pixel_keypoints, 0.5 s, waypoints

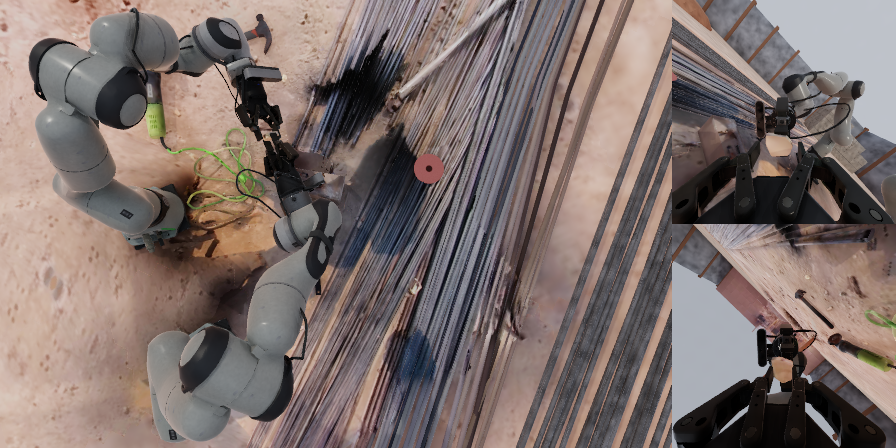R -187 -240 1089, -40 -91 8, -65 34 68, 32. L -194 -250 1098, 35 93 -5, -65 21 -74, 64. Camera 1305, 1 -7 -100

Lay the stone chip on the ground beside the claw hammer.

R451432500437372510434378490 L419315494429372507440370479
